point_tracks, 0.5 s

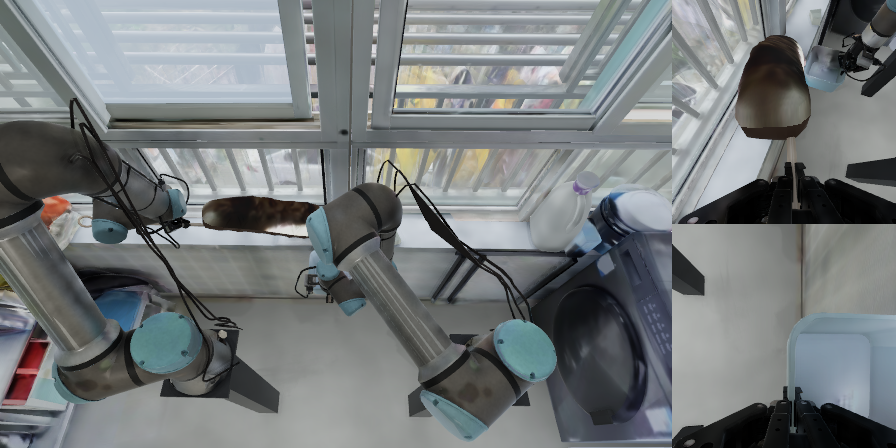R -20 256 1429, 2 39 92, 3 -92 39, 4. L -490 0 1202, 40 36 85, 33 81 -49, 6. Camera 1310, -2 -52 -86
0: (329.8, 282.8, 1.319)
1: (330.8, 293.4, 1.424)
2: (331.0, 287.2, 1.434)
10: (155.4, 209.6, 1.100)
11: (185.8, 227.2, 1.196)
12: (184.8, 220.7, 1.208)

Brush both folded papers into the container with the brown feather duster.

0: (329.8, 282.8, 1.319)
1: (330.8, 292.8, 1.425)
2: (331.0, 287.7, 1.433)
10: (157.4, 208.4, 1.102)
11: (187.3, 226.4, 1.196)
12: (187.0, 221.3, 1.206)
